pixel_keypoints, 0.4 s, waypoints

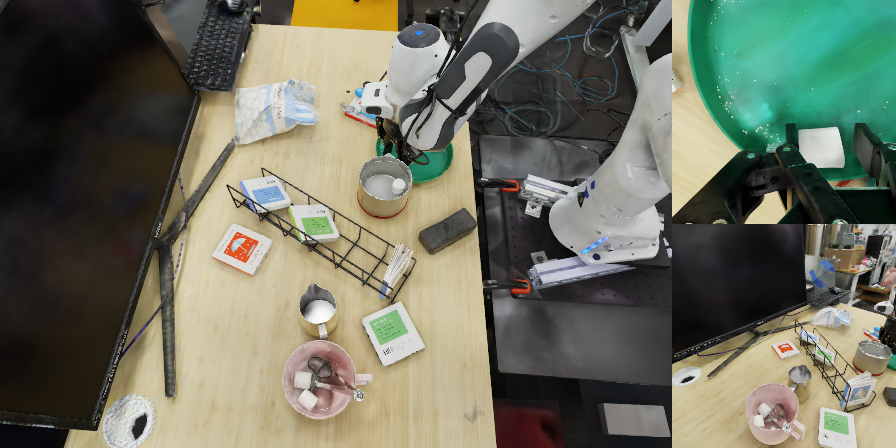R 137 -155 1015, 0 46 89, 56 74 -38, 45. Camera 854, 0 -46 -89

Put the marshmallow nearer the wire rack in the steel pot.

R561353503548391502562415504
